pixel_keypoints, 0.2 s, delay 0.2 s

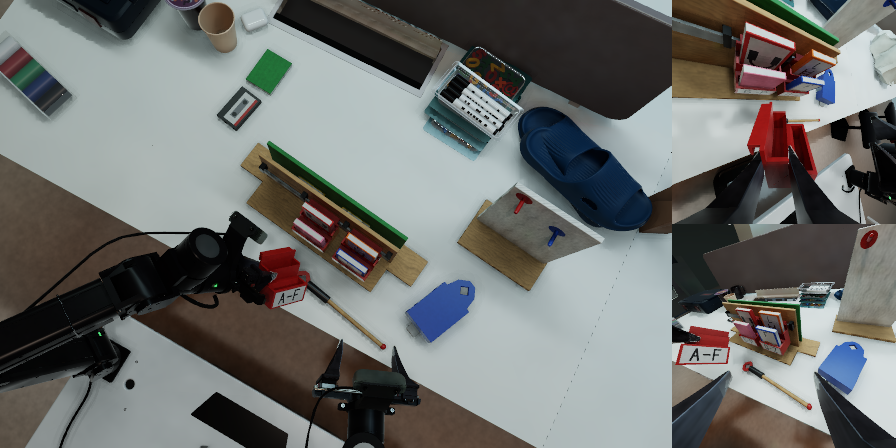R 52 209 931, 5 -87 48, 98 15 16, 88. L -122 83 971, 66 2 75, 66 46 -59, 23. Camera 1126, 0 -20 -98

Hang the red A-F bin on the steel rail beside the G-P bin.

R507764488468656490530655503 L377571498446576486438559479
